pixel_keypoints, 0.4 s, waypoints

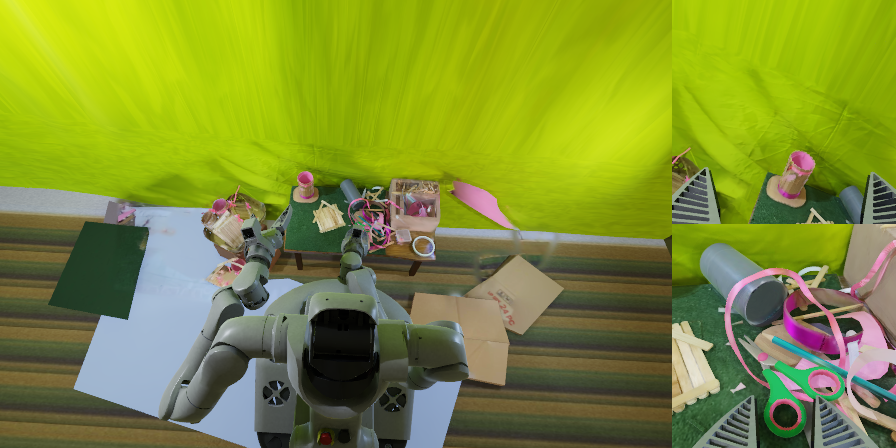R 93 36 1524, 14 -34 93, 98 19 -8, 43. L -211 -37 1194, 3 -61 79, 95 -22 -20, 119. Camera 1366, 2 -49 -87

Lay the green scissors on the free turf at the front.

R519530500514510501530515500
